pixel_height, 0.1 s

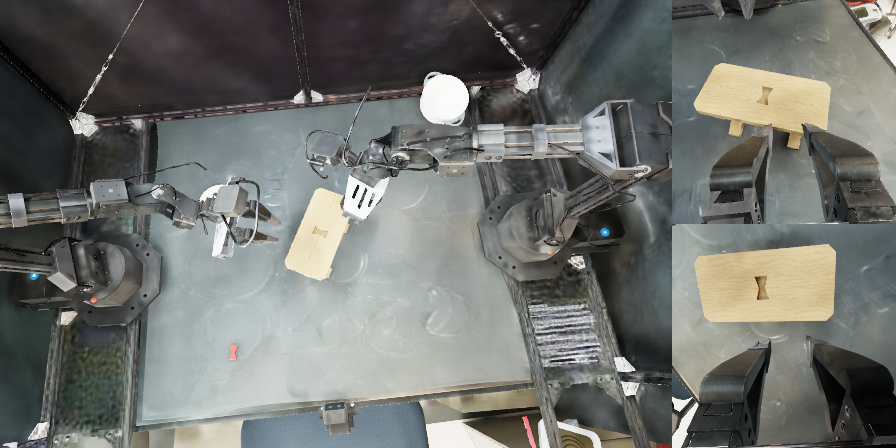R 18 728 279, -33 94 -6, 36 19 91, 29. L -133 756 237, 83 55 -10, -10 -4 -99, 26. Camera 923, -1 95 31, 100 2 0

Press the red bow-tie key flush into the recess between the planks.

R350193203478496496499 L263241183490481494499
